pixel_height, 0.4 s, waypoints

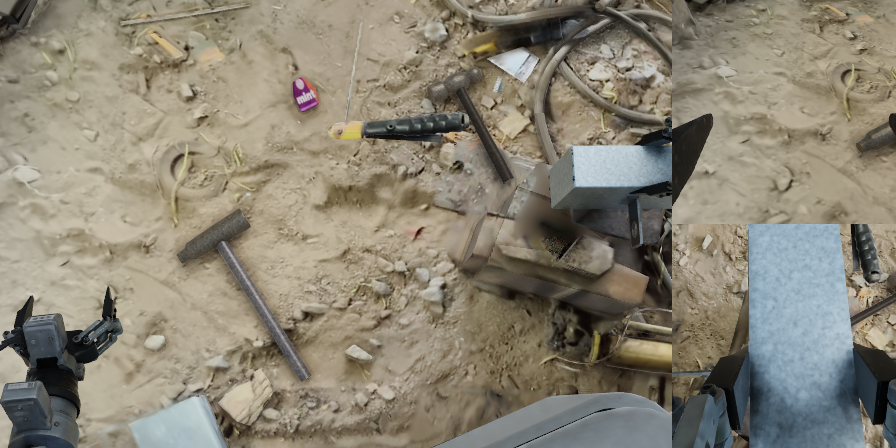R 376 986 289, -55 83 0, 0 1 100, 54. L -357 1096 152, -10 55 83, 99 0 12, 101. Camera 1332, 0 98 22, 100 0 0

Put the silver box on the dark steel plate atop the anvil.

R637172333500499500459
